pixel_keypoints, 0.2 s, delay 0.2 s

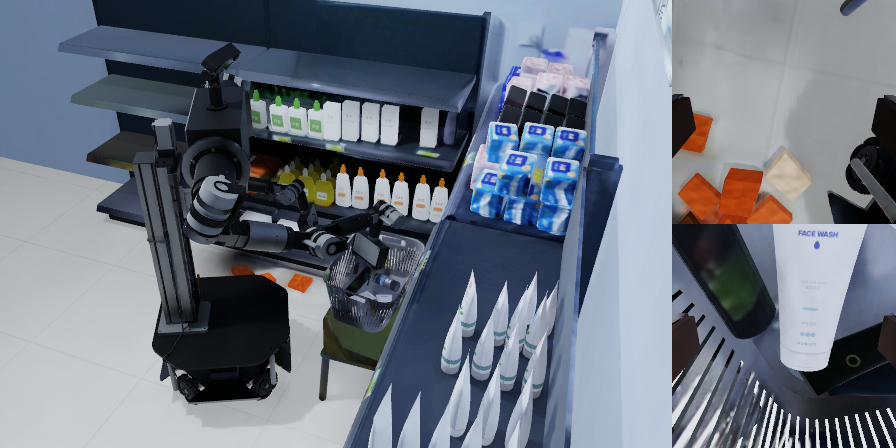R 100 197 2327, -20 87 45, 62 47 -63, 74. L -92 86 2674, 22 83 52, -18 56 -81, 74. Base. Head -27 39. Camera 966, 0 -83 -56

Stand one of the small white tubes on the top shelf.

R535545502521576503537595503 L472495500 B500500500
